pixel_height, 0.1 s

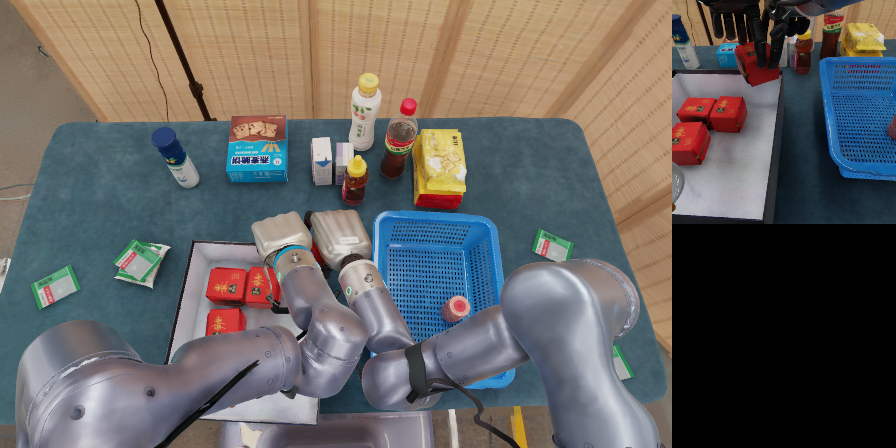R -27 650 244, -60 80 -4, -23 -12 97, 79, tips -24 77 130, -35 142 136, -34 80 85, -48 80 71, -62 79 58. L -49 652 234, 21 98 -6, -33 13 94, 77, tips -5 77 133, 8 142 142, 19 78 94, 34 77 79, 51 79 68. Camera 831, 2 91 42, 100 -2 0

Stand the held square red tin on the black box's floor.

R314252181500500500461t500500500i500500500 L301258179500500500455t500500500i500500500m500500500
